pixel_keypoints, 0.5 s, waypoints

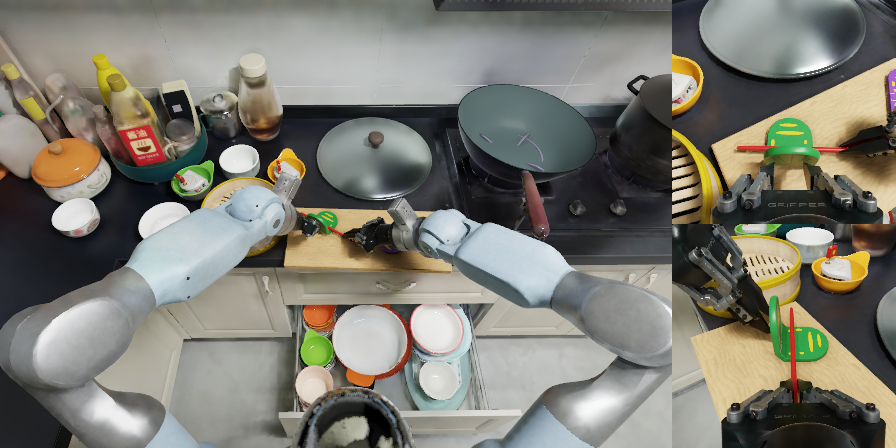R 24 29 1029, -65 3 76, 53 -69 49, 6. L -58 3 1010, 30 8 95, 85 43 -30, 32. Camera 891, 0 -58 -82

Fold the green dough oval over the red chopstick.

R543517501508522503512514499 L467477518493490517479479515
